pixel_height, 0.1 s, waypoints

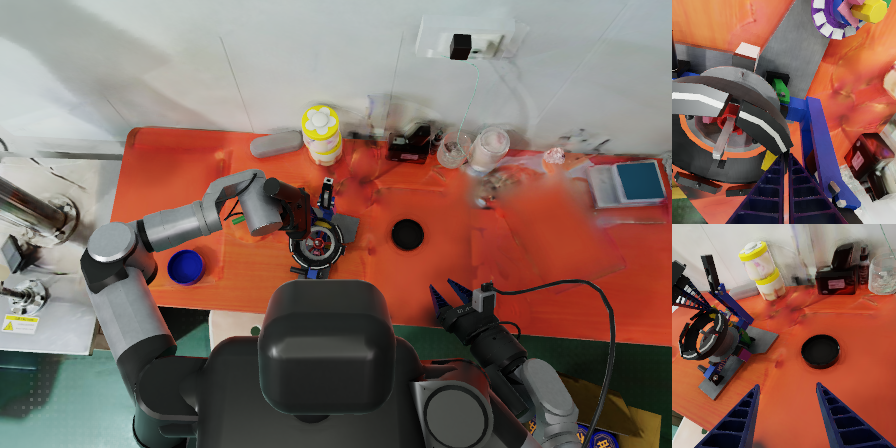R 242 1030 188, -43 39 81, 90 29 33, 50. L -55 1082 368, 31 93 19, -4 -19 98, 6. Camera 1244, 0 95 31, 100 0 0

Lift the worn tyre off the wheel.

R441285213500500500501 L314216185501499499494
